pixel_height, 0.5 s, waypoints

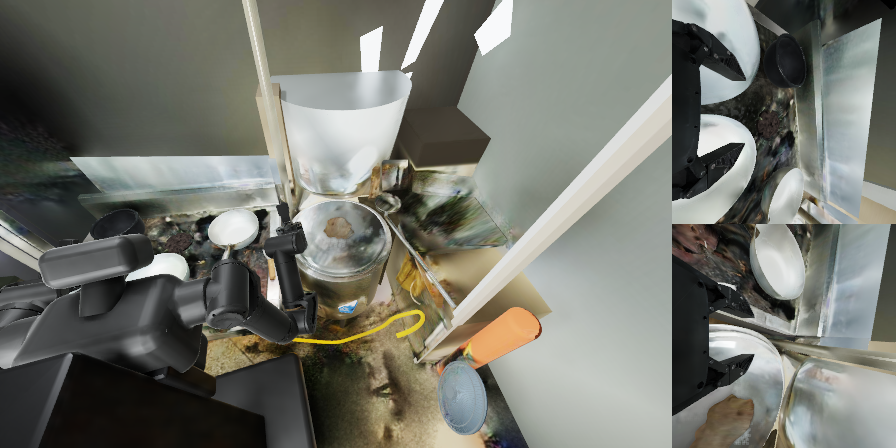R -220 864 756, -25 63 74, 93 -4 36, 70. L -905 850 573, 2 59 81, 100 0 -2, 108. Camera 1025, 0 75 67, 100 0 0

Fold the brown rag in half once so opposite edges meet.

R318222106491565480464
